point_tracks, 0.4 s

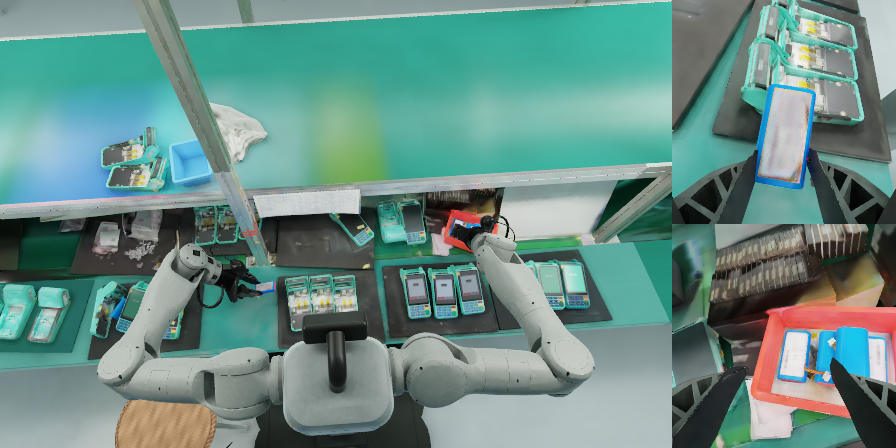R 431 16 1340, 0 -26 97, 95 29 8, 67. L -246 206 1300, 69 38 62, 18 74 -65, 38. Camera 1327, -2 -48 -88
0: (478.9, 239.7, 1.224)
1: (454.2, 225.2, 1.336)
2: (478.7, 232.7, 1.343)
10: (227.4, 277.2, 1.225)
11: (259.9, 295.9, 1.281)
12: (258.8, 280.8, 1.319)

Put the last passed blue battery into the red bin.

0: (471.7, 246.5, 1.176)
1: (439.8, 226.7, 1.268)
2: (462.5, 232.7, 1.298)
10: (240.6, 273.4, 1.204)
11: (277.9, 288.0, 1.239)
12: (277.2, 278.2, 1.271)
